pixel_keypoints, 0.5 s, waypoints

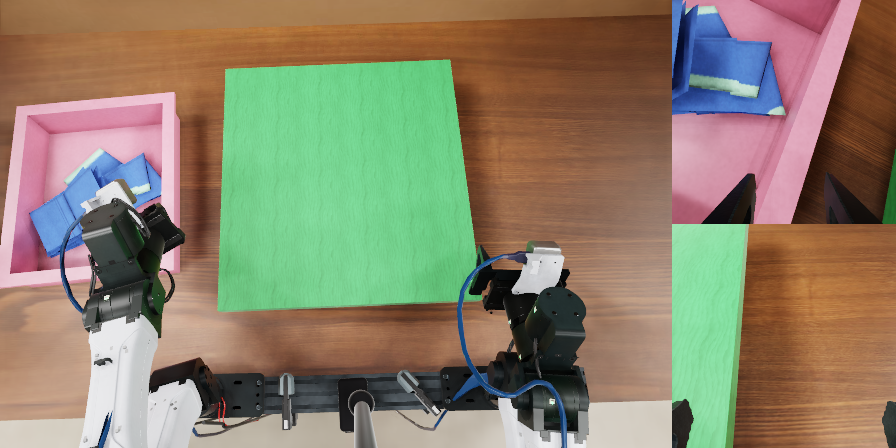R 280 49 786, 1 -71 70, 100 4 2, 92. L -303 -16 801, -18 -50 85, 86 -50 -11, 32. Camera 885, -1 -31 -95

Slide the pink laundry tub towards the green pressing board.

L262387547306397567282416559
